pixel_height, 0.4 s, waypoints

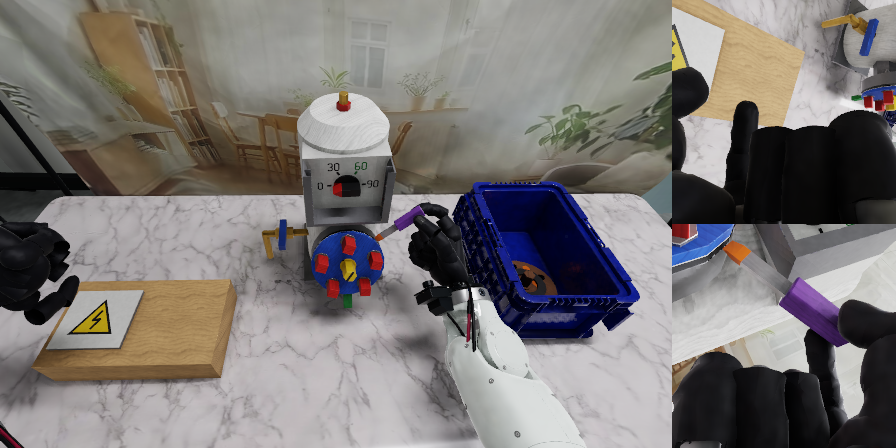R 141 398 396, -48 -83 27, 6 -34 -94, 12, tips -8 -146 192, 0 -158 184, -30 -138 95, -13 -136 83, 2 -128 80. L -381 383 263, -21 83 51, 90 37 -23, 29, tips -34 148 186, -23 175 182, -29 139 86, -18 136 76, 1 130 70. Camera 624, 0 73 68, 100 0 0

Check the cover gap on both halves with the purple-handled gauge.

R427216246490509449488t500500500i500500500l500500500 L056274241500500500503t500500500i500500500l500500500
